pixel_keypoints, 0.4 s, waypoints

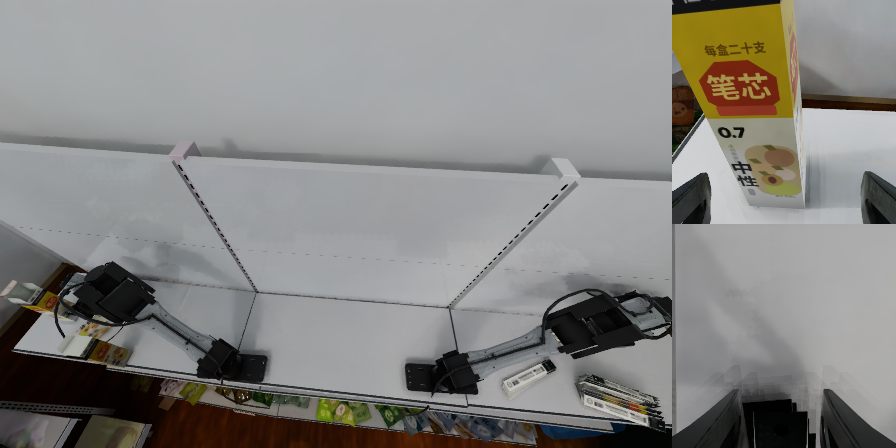R 825 355 806, 28 60 75, 1 78 -62, 41. L -838 249 817, -97 23 11, -9 -72 69, 75. Camera 882, 0 -62 -78

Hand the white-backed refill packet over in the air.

R779649496751648500764683493 L270598466243586459224634452
